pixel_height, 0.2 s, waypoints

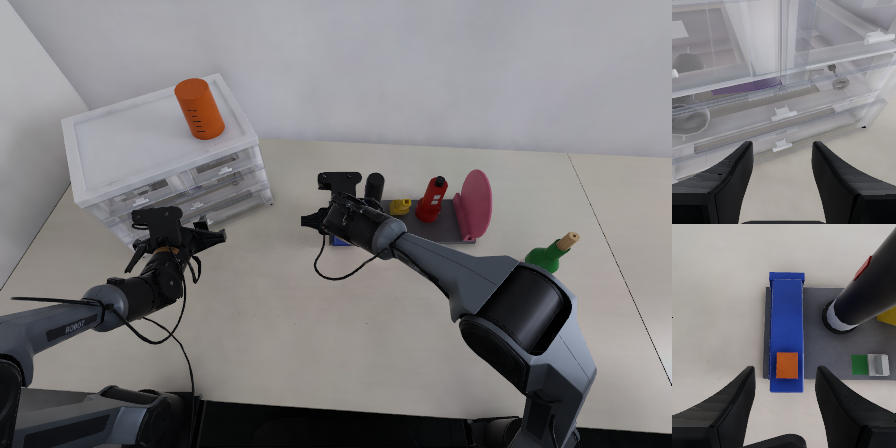R 17 602 382, -1 86 52, 100 0 1, 47. L -299 578 360, -14 50 85, 99 1 15, 46. Camera 709, 1 85 53, 100 -1 0

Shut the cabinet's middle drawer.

R342228119498500499501 L191224131499499500499
